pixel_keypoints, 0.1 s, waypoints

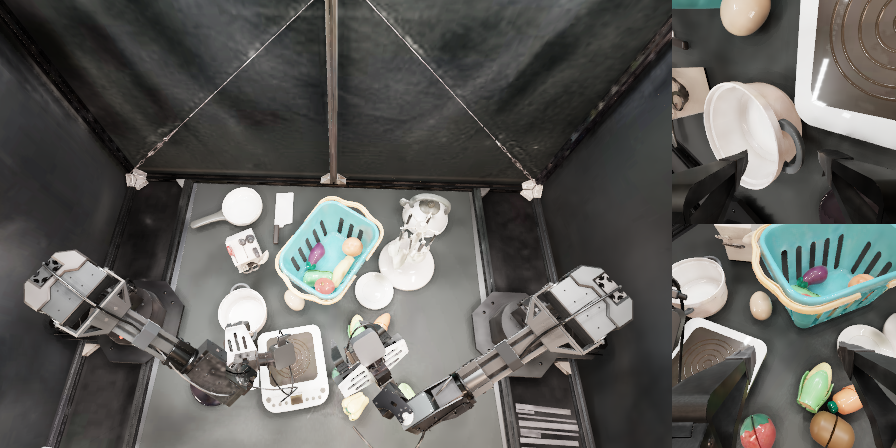R 26 226 813, -46 -43 78, 83 -51 21, 71. L -217 269 931, -13 -15 98, 17 97 17, 71. Camera 1013, 0 -44 -90

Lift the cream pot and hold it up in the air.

R546724488494680487530642490 L403702516413691514405639513
